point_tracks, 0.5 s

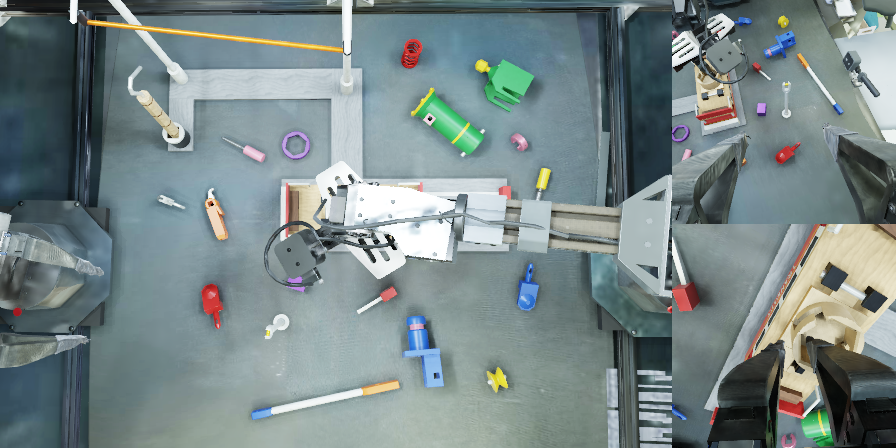R 41 -2 768, 5 8 100, -51 -86 9, 15. L -252 81 536, 81 22 54, -21 97 -8, 58. Camera 857, -2 -8 -100
0: (365.2, 214.7, 0.648)
1: (370.9, 233.3, 0.766)
2: (358.1, 212.2, 0.770)
10: (-62.2, 287.2, 0.471)
11: (74.0, 344.0, 0.533)
12: (93.1, 267.4, 0.539)

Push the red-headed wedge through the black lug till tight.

0: (400.8, 240.3, 0.624)
1: (394.8, 265.1, 0.740)
2: (375.0, 233.1, 0.744)
10: (-61.9, 287.2, 0.471)
11: (74.2, 344.0, 0.534)
12: (93.2, 267.4, 0.540)
